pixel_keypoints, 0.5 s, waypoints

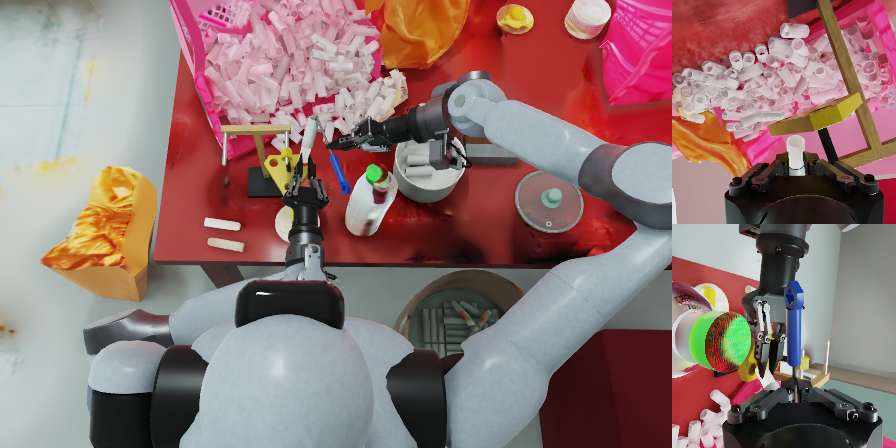R -10 -151 1077, -87 15 46, -49 -22 -84, 4. L -64 -141 1152, -3 -90 43, -94 -11 -31, 16. Camera 1208, 1 -36 -93

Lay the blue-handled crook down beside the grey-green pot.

R548378485496397492491393497 L470476500465398502474401497
